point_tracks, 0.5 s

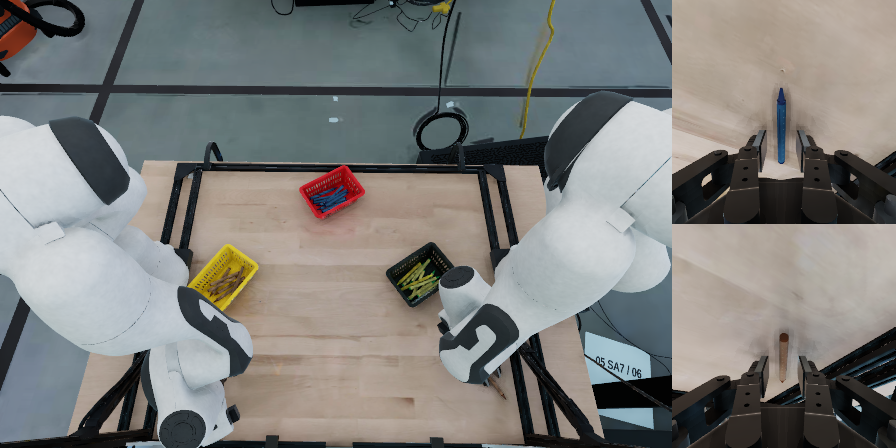R 362 355 927, 39 77 50, 82 -54 18, 27. L -291 356 932, -16 10 98, -89 41 -19, 28. Camera 1016, -1 -44 -90
0: (479.1, 343.1, 0.867)
1: (482.2, 380.9, 0.922)
2: (497.3, 368.7, 0.931)
10: (204.8, 389.9, 0.814)
11: (203.4, 379.0, 0.927)
12: (222.7, 369.2, 0.936)

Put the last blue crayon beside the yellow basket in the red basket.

0: (479.1, 343.1, 0.867)
1: (482.3, 380.9, 0.922)
2: (497.4, 368.7, 0.931)
10: (204.6, 390.0, 0.814)
11: (208.9, 376.3, 0.930)
12: (216.9, 372.2, 0.934)
